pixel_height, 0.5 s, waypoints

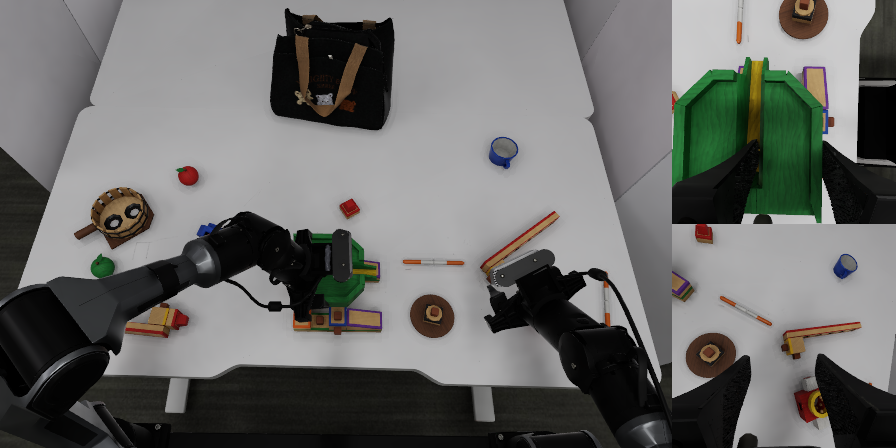R 277 688 239, -7 76 64, 88 -25 39, 59. L -22 742 250, 34 94 3, 0 3 -100, 55. Camera 848, 0 90 45, 100 0 0

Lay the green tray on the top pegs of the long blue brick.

R528277174491517514500 L321291101499501501459
